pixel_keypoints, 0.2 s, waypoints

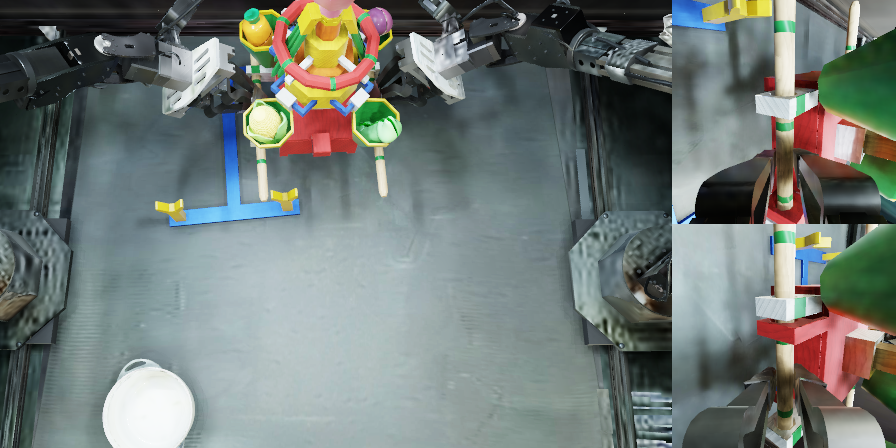R 53 -179 875, -82 23 53, -57 -17 -80, 11. L -110 -171 856, 77 9 63, 63 -25 -74, 10. Camera 908, 0 -26 -97

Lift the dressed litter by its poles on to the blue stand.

R611269499538317494531311504 L342295511424322517416329508
